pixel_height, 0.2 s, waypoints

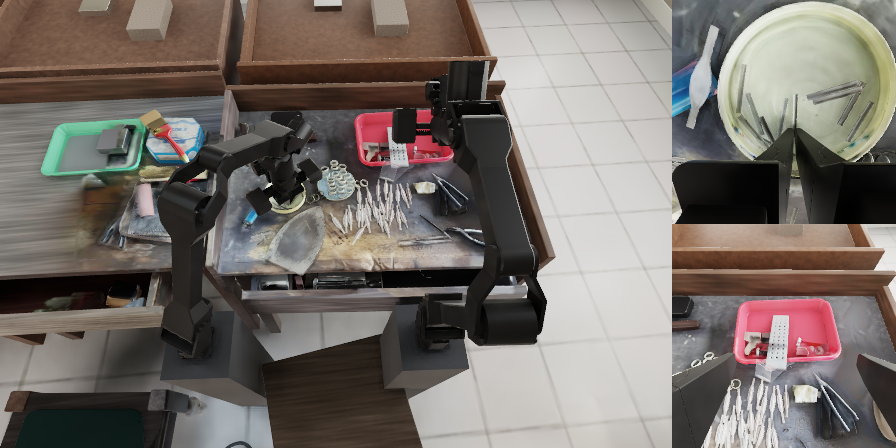R 197 564 547, -2 66 75, 100 0 2, 86. L -120 821 523, -1 100 2, 80 -1 60, 0. Camera 836, 0 87 49, 100 0 0

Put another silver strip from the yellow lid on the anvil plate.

R434123272500500500500 L288198030500500500499
